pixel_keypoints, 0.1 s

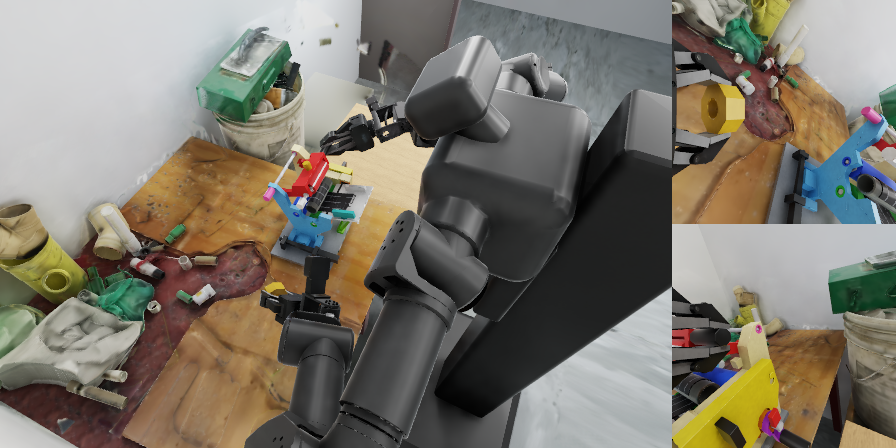R -23 -207 1109, -92 32 24, 40 65 65, 19. L -141 168 960, -59 -14 79, 79 10 61, 52. Camera 1028, 0 -58 -82

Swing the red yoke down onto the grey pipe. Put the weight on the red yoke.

R537371516492386515497399511 L460621488442598480431594507
